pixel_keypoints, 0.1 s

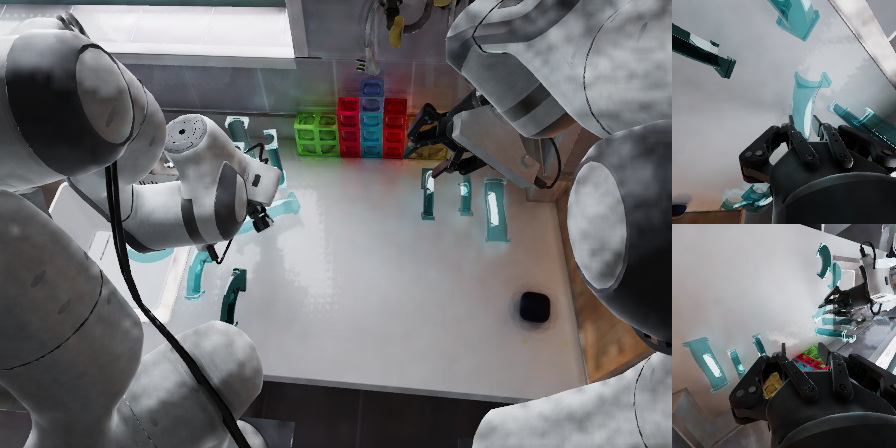R 143 -102 903, -52 41 75, -82 -49 -29, 58. L -143 -20 1063, 19 31 93, -45 -82 36, 36. Camera 1117, -6 -53 -84

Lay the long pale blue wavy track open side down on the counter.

R636350500604428501566389499 L409458514428484506432496518
